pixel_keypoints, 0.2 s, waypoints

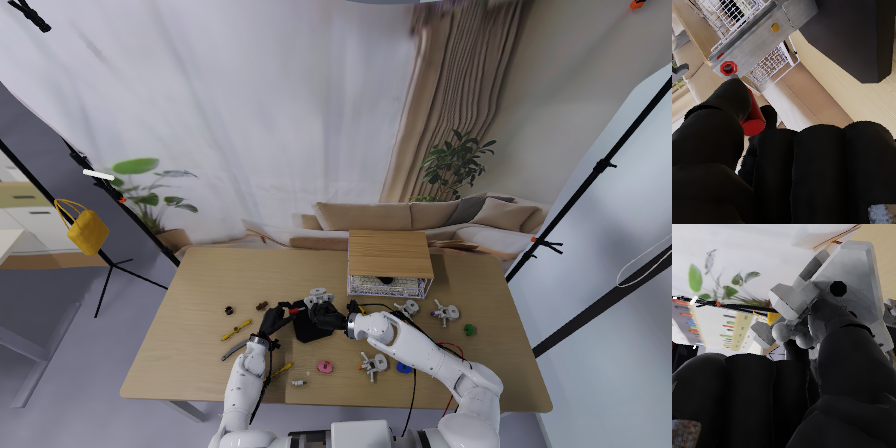R -56 286 1098, -27 -27 92, 96 -6 27, 16, tips 5 -132 205, 13 -150 194, -20 -127 106, -7 -125 94, 13 -116 90. L -176 353 1233, 95 -23 21, -31 -70 64, 14, tips -11 141 204, 5 157 195, -19 130 105, -5 128 94, 12 123 87. Camera 1270, 1 -67 -74

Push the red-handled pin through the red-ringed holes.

R489644504478616505483615500t499500501i500499501 L427642500456627497458634503t499500500i500501501
